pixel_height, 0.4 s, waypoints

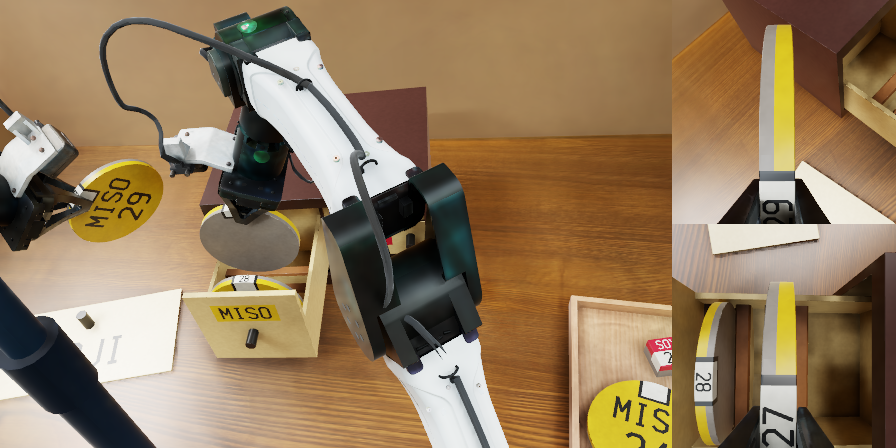R -192 471 503, -43 90 9, 9 -6 99, 12. L -391 430 513, 44 67 60, 63 25 -73, 12. Camera 700, -12 71 70, 99 16 0

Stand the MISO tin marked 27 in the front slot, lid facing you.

R240226226499501497488 L078202270500500500488
